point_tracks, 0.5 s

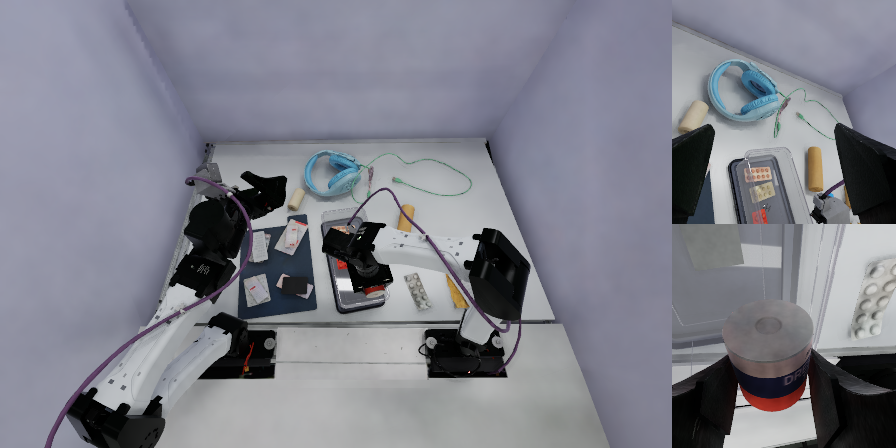R 103 171 792, 17 36 92, 96 -29 -6, 54. L -163 -92 665, 17 -85 51, 77 -21 -60, 96. Camera 846, 0 -51 -86
0: (371.0, 277.6, 0.682)
1: (360.5, 289.5, 0.794)
2: (386.1, 282.2, 0.790)
10: (249.2, 228.4, 0.604)
11: (282.2, 176.8, 0.630)
12: (251.1, 191.3, 0.700)

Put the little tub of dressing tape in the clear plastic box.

0: (368.6, 283.0, 0.714)
1: (359.1, 292.8, 0.826)
2: (379.6, 287.7, 0.824)
10: (249.2, 228.4, 0.604)
11: (282.2, 176.7, 0.629)
12: (251.1, 191.2, 0.699)
